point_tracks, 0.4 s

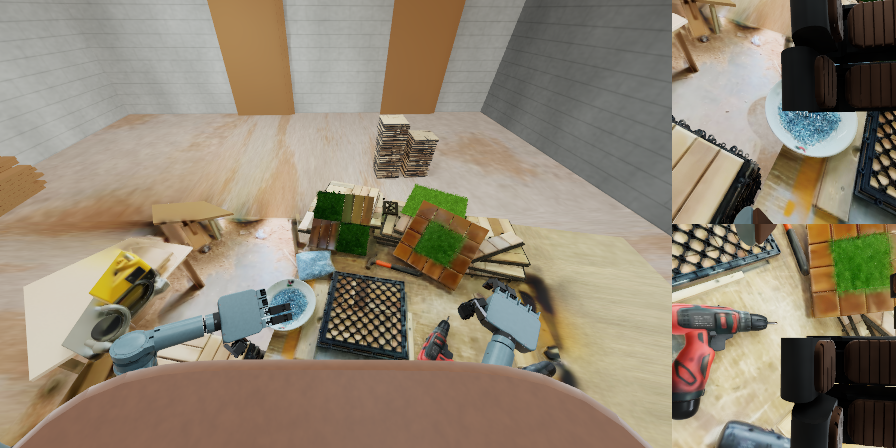R 401 238 649, -16 51 84, -90 28 -33, 106, tips -76 -55 119, -107 -175 113, -84 -189 108, -14 -81 61, 5 -92 53. L -224 294 659, -35 50 79, 69 -43 58, 117, tips -78 56 118, -105 186 106, -80 198 102, -12 82 61, 8 92 53. Base. Camera 907, 1 -73 -68
0: (511.0, 297.6, 0.548)
1: (492.0, 299.2, 0.670)
2: (461.1, 317.0, 0.628)
3: (-0.076, -0.055, 0.119)
4: (-0.107, -0.175, 0.113)
5: (-0.084, -0.189, 0.108)
6: (-0.014, -0.081, 0.061)
7: (0.005, -0.092, 0.053)
10: (262.4, 318.8, 0.564)
11: (278.2, 310.4, 0.699)
12: (236.0, 343.2, 0.620)
13: (-0.078, 0.056, 0.118)
14: (-0.105, 0.186, 0.106)
15: (-0.080, 0.198, 0.102)
16: (-0.012, 0.082, 0.061)
17: (0.008, 0.092, 0.053)
base: (0.000, 0.000, 0.000)

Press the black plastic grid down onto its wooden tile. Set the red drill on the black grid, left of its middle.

0: (505.7, 305.3, 0.519)
1: (492.5, 312.8, 0.632)
2: (463.8, 339.0, 0.578)
3: (-0.076, -0.056, 0.119)
4: (-0.107, -0.174, 0.113)
6: (-0.014, -0.081, 0.062)
10: (286.0, 302.2, 0.563)
11: (300.2, 309.6, 0.685)
12: (266.6, 349.7, 0.581)
13: (-0.078, 0.057, 0.118)
14: (-0.104, 0.185, 0.106)
